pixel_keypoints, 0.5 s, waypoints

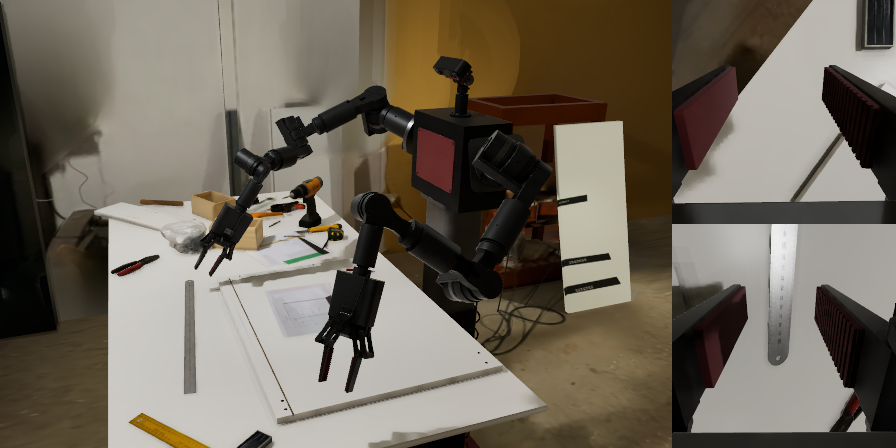R -413 139 1862, -53 84 14, -80 -44 -42, 43. L 1 315 1187, -23 97 -2, -84 -19 51, 54. Camera 851, 0 -94 -34

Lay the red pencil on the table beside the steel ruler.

R443506487442562492424559478 L514647500484724501517744499
